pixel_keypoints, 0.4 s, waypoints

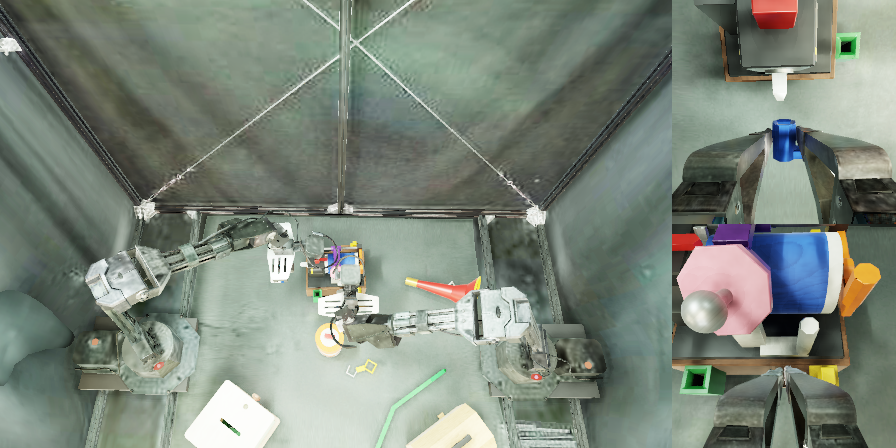R 26 181 1226, -5 -24 97, 100 -2 4, 0. L -127 112 1223, 15 46 88, 0 89 -46, 18. Camera 1245, 1 -45 -89

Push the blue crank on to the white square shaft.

R513631509507604509514604508 L444534493457565498456555491
